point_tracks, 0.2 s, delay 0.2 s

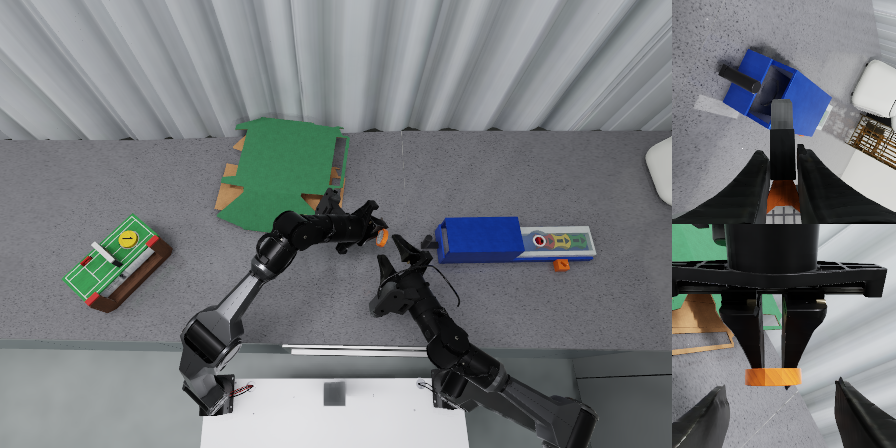R 116 56 840, -36 -73 58, 45 -68 -58, 56. L 96 8 895, 75 0 66, 46 -71 -53, 15. Camera 1056, 0 -38 -92
0: (418.2, 298.3, 0.770)
1: (381.5, 262.2, 0.862)
2: (400.6, 238.8, 0.818)
10: (338.5, 228.1, 0.816)
11: (382.6, 222.2, 0.886)
12: (374.5, 233.1, 0.904)

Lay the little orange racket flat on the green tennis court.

0: (405.2, 298.7, 0.777)
1: (364.8, 268.4, 0.867)
2: (382.5, 242.6, 0.831)
10: (315.7, 225.2, 0.793)
11: (358.9, 217.9, 0.871)
12: (354.2, 224.0, 0.882)
